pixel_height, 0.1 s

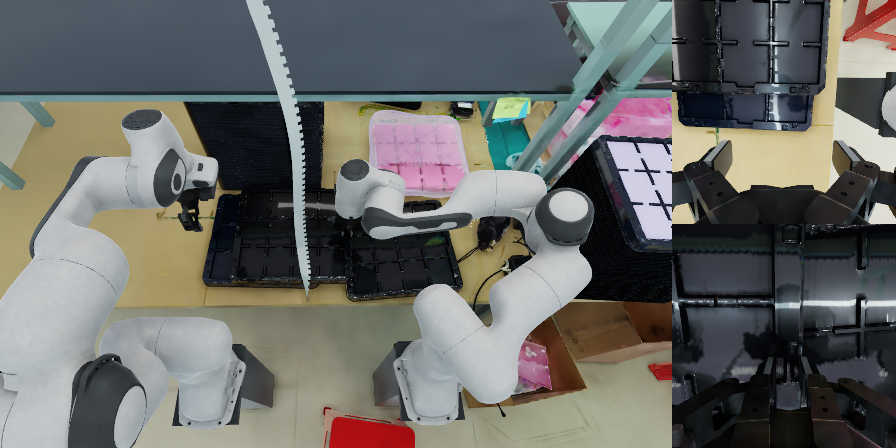R 51 1047 557, -2 100 1, 100 2 1, 20. L -333 815 482, 2 100 -1, 3 -1 -100, 85. Camera 1135, 1 87 49, 100 -1 0

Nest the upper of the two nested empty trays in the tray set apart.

R335231084499503498481 L201214320
